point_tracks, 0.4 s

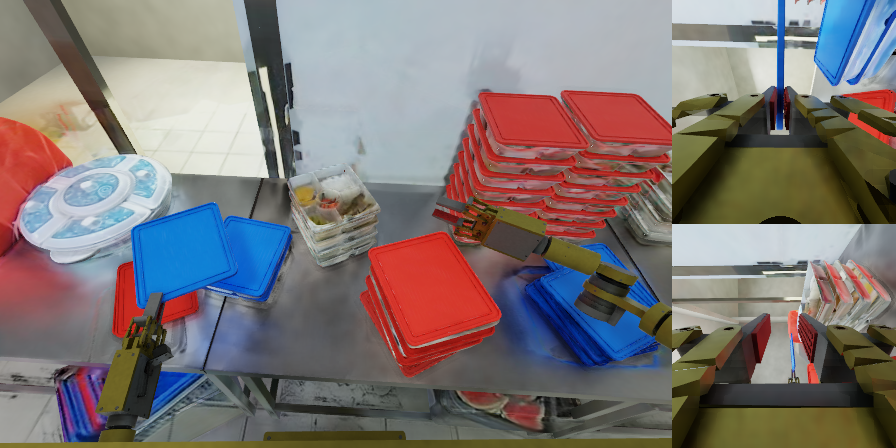R 242 -36 732, -87 -38 33, 0 66 75, 31. L -361 157 645, -8 -78 62, 0 63 78, 7. Base. Head 0 49. Camera 810, 0 -65 -76
0: (495.8, 228.4, 0.693)
1: (444.6, 200.5, 0.713)
2: (439.1, 215.9, 0.751)
10: (138.6, 364.7, 0.570)
11: (159.7, 305.0, 0.656)
12: (153.9, 299.1, 0.635)
base: (0.000, 0.000, 0.000)
head: (-0.001, 0.860)

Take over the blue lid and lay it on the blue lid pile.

0: (495.8, 228.4, 0.693)
1: (444.7, 200.3, 0.712)
2: (439.0, 216.1, 0.752)
10: (185.8, 329.3, 0.589)
11: (207.7, 273.2, 0.667)
12: (204.4, 268.6, 0.651)
head: (0.000, 0.858)
